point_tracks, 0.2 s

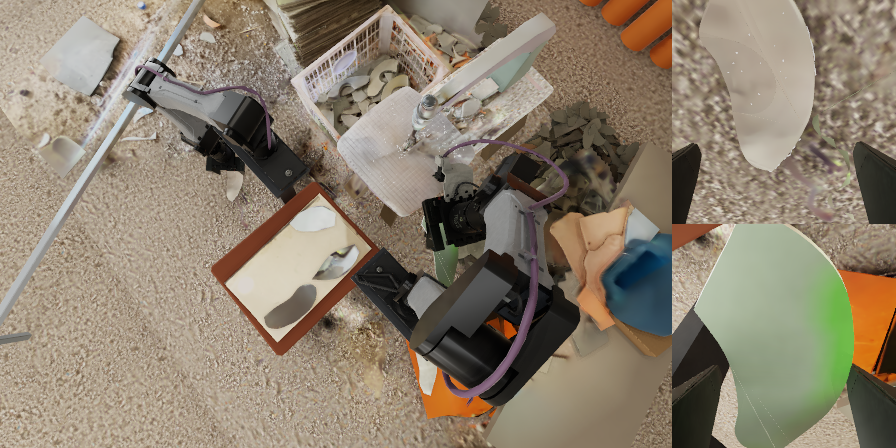R 228 32 730, -19 9 98, 96 -20 21, 68. L -378 -192 1240, 2 5 100, 100 4 -2, 84. Camera 747, 0 -18 -98
0: (477.0, 235.9, 0.612)
1: (424.7, 243.6, 0.720)
2: (461.7, 234.9, 0.739)
10: (219.3, 163.3, 1.120)
11: (245.5, 171.3, 1.239)
12: (216.9, 170.3, 1.241)

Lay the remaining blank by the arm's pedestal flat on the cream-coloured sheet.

0: (476.5, 230.6, 0.600)
1: (434.1, 235.7, 0.714)
2: (454.3, 229.8, 0.722)
10: (220.5, 164.9, 1.129)
11: (246.6, 171.8, 1.247)
12: (218.2, 171.8, 1.250)
